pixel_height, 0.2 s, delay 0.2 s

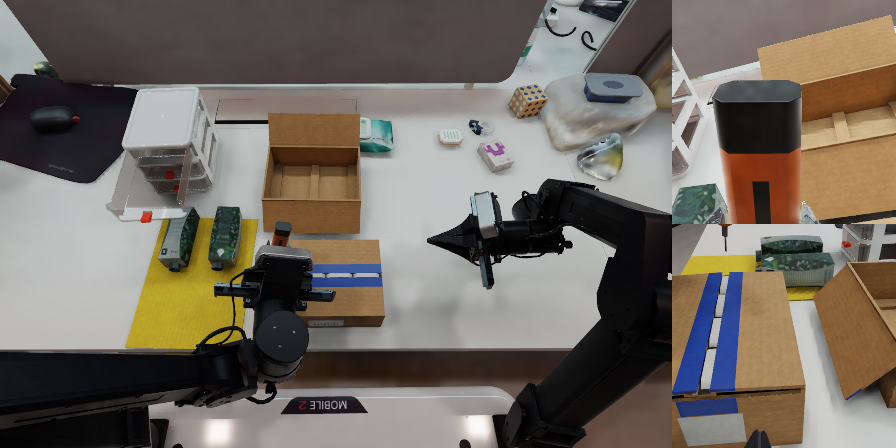R 177 571 300, -98 19 6, 6 0 100, 0. L -88 529 260, -6 13 99, 97 24 2, 24. Camera 704, 0 86 50, 100 -1 0

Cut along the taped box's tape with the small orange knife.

R435240133500500500500 L284254172503503502476
